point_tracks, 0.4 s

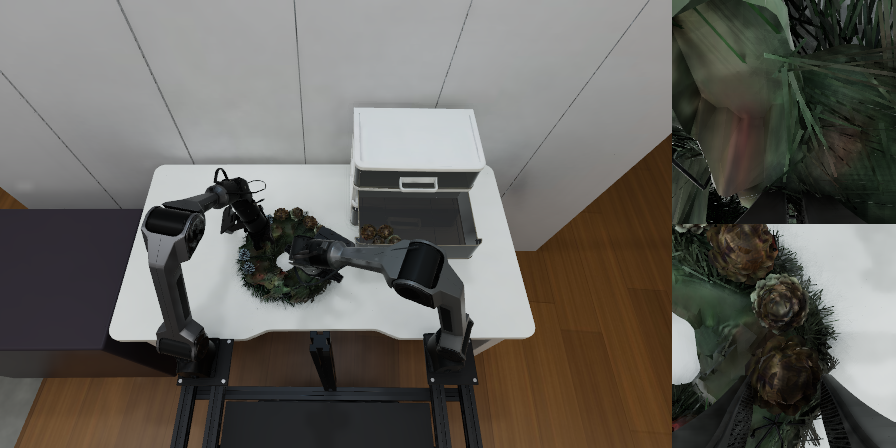R -51 117 999, 7 27 96, 85 48 -20, 36. L -197 53 1105, 33 64 69, -12 -70 70, 1. Camera 1040, 1 -49 -87
0: (310.9, 259.7, 0.884)
1: (308.2, 262.2, 1.005)
2: (325.9, 272.8, 0.994)
10: (249.8, 215.2, 1.021)
11: (269.6, 239.2, 1.112)
12: (269.6, 244.4, 1.097)

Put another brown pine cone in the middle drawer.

0: (310.7, 258.4, 0.877)
1: (313.3, 264.5, 0.995)
2: (319.6, 268.2, 0.991)
10: (248.9, 222.4, 1.037)
11: (266.7, 247.0, 1.126)
12: (266.5, 252.5, 1.109)
